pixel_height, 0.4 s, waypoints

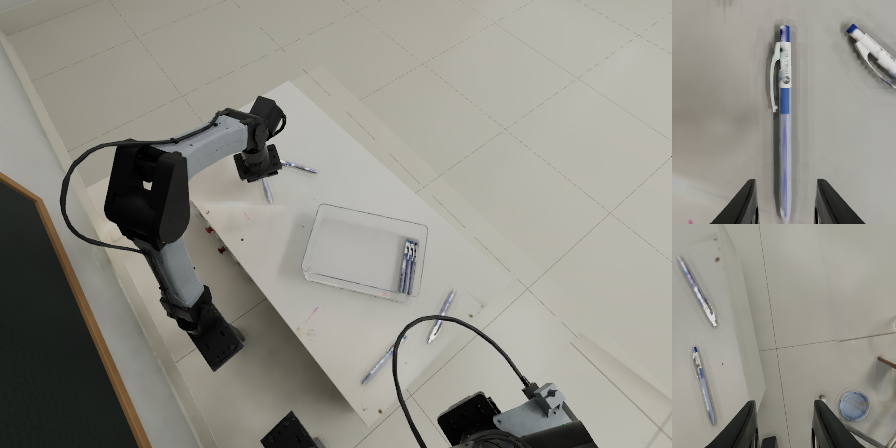R 204 531 -42, 40 89 22, 50 -2 -87, 28. L -193 744 505, -10 97 23, 94 1 35, 29. Camera 809, 0 90 44, 100 0 0

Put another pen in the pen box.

R488424277500500500501 L265182013499501501501
